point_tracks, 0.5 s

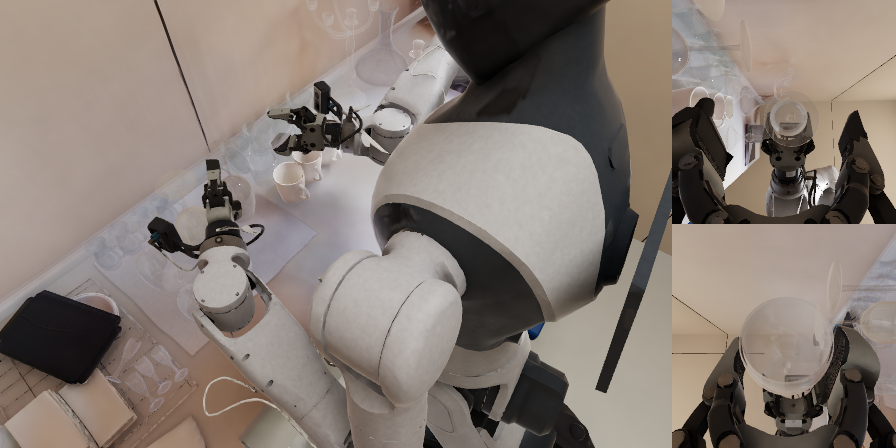R -133 -201 810, -99 -10 5, -2 61 79, 69. L -220 -78 724, -23 -77 59, 0 -61 -79, 94. Camera 815, 0 -61 -79
0: (329.4, 133.9, 0.803)
1: (270.4, 110.7, 0.774)
2: (275.0, 145.0, 0.845)
10: (222.6, 232.7, 0.653)
11: (211.1, 160.1, 0.679)
12: (225.9, 202.4, 0.770)

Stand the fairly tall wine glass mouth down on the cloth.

0: (329.1, 136.4, 0.804)
1: (270.6, 119.0, 0.785)
2: (274.6, 144.1, 0.838)
10: (222.7, 232.6, 0.653)
11: (211.1, 160.0, 0.679)
12: (225.9, 202.5, 0.770)
